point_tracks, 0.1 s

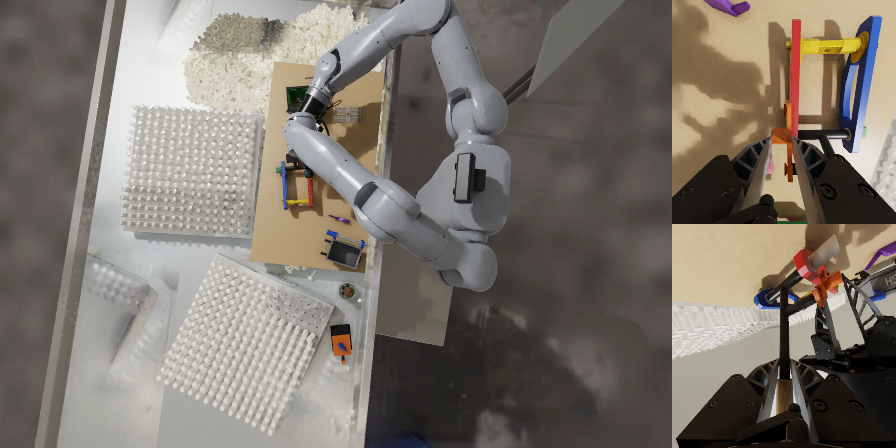R -144 -256 978, -53 84 14, 75 53 -38, 12. L -81 -202 1039, 4 12 99, -100 8 3, 22. Camera 1167, 0 -7 -100
0: (310.1, 109.8, 0.962)
1: (287.2, 141.3, 0.984)
2: (294.2, 145.7, 0.972)
10: (307.3, 151.7, 0.920)
11: (305.9, 164.7, 1.040)
12: (318.2, 163.6, 1.038)

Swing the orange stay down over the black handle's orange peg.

0: (310.2, 109.4, 0.962)
1: (288.5, 141.6, 0.983)
2: (292.9, 144.4, 0.975)
10: (307.1, 149.5, 0.924)
11: (309.0, 163.9, 1.043)
12: (314.9, 163.3, 1.042)
